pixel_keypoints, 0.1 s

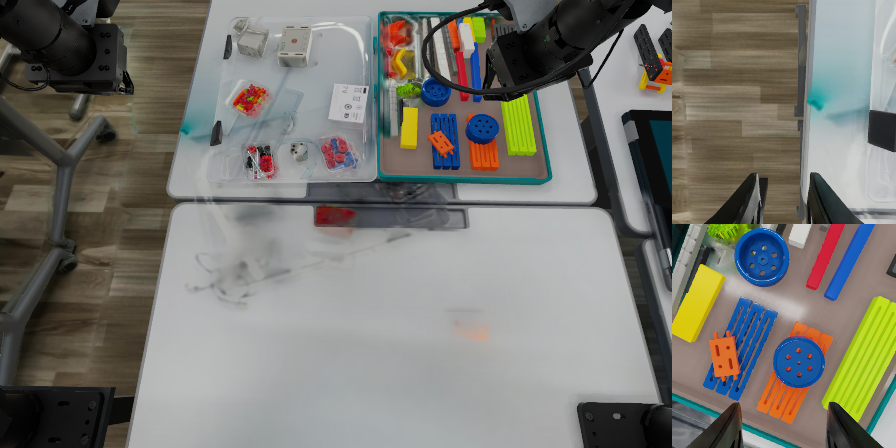R 223 -185 521, -12 8 99, 92 -36 14, 42. L -294 -185 522, 1 7 100, 100 -1 0, 25. Camera 553, -1 -37 -93

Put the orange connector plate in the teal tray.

R728215493648301496685281494 L216220500300294500263294500
